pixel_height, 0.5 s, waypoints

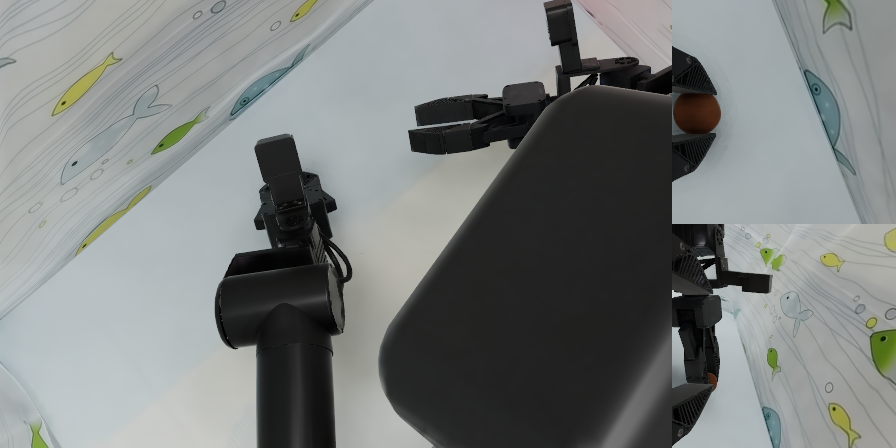R 94 915 260, -96 26 -6, 18 79 58, 78. L -66 1081 223, -12 85 51, 97 -1 25, 35. Camera 1111, 0 99 15, 100 0 0

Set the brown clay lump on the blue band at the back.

R413128195500500500499 L288184027500501501498
